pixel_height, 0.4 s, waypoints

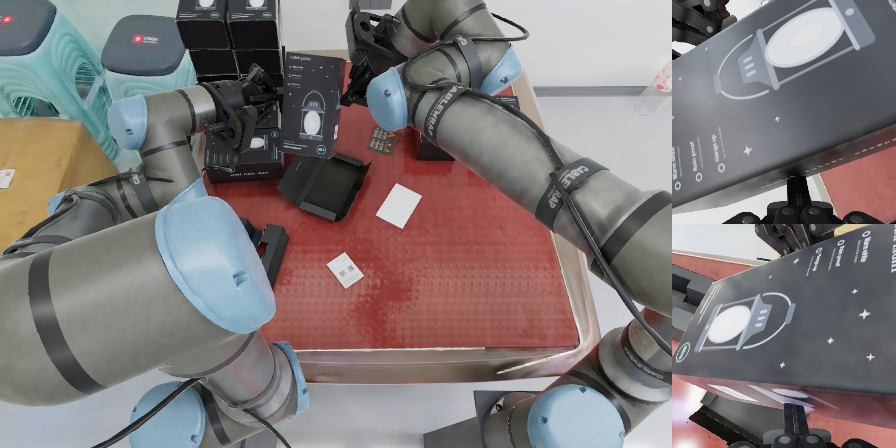R 23 643 610, -52 85 8, -10 -16 98, 0. L -101 651 634, 69 42 59, -30 91 -29, 0. Camera 928, 0 88 47, 100 0 0

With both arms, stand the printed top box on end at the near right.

R358098304500500501499 L294091296506501498501
